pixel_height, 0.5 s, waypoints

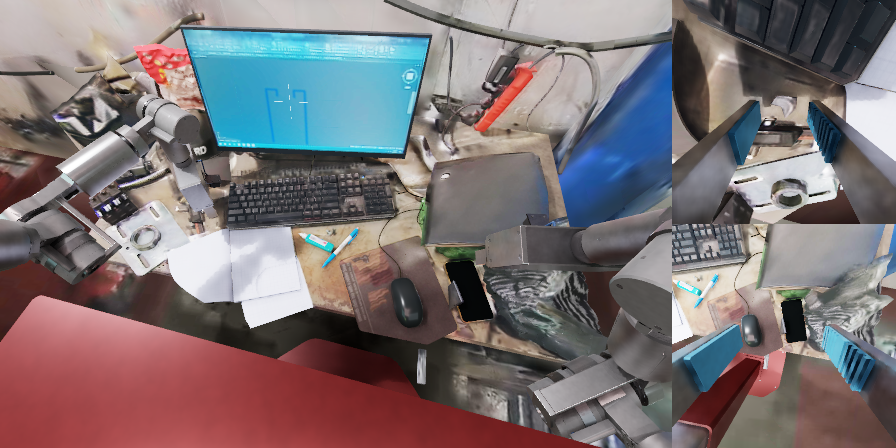R 280 465 217, 1 94 35, 100 0 -3, 74. L -320 686 465, 0 100 0, 42 -1 -91, 44. Base. Head 15 60. Camera 724, 1 86 52, 100 -1 0

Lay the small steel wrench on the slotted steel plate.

R508258259 L212211012500500500500 B500500500
